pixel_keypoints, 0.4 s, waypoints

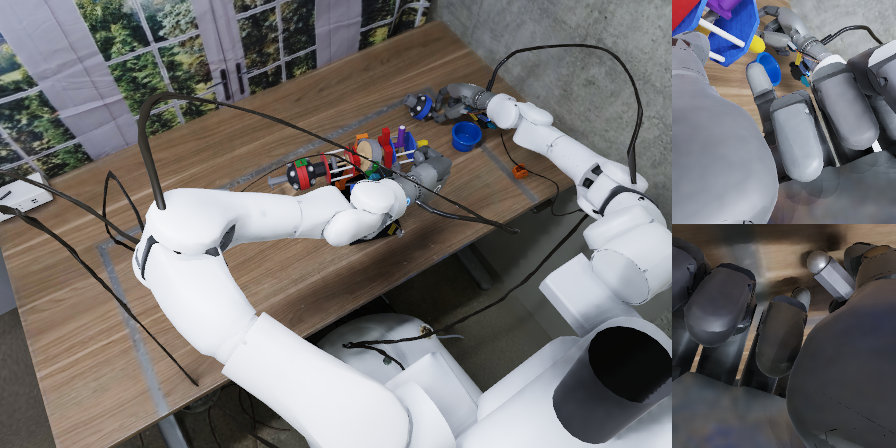R 296 -320 1420, -38 40 84, -18 85 -49, 33, tips -60 -132 236, -57 -175 237, -24 -130 145, -1 -129 144, 15 -131 138. L 153 -132 1047, -25 -61 75, 96 -25 12, 32, tips -56 148 222, -56 189 221, -26 152 124, -7 162 127, 13 158 114. Camera 1093, 0 -50 -87

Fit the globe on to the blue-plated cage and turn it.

R621298503597333497597340508t506490496i504510497r500500500l500500500 L593455500584403501558412500t500501500i500499500m500500500
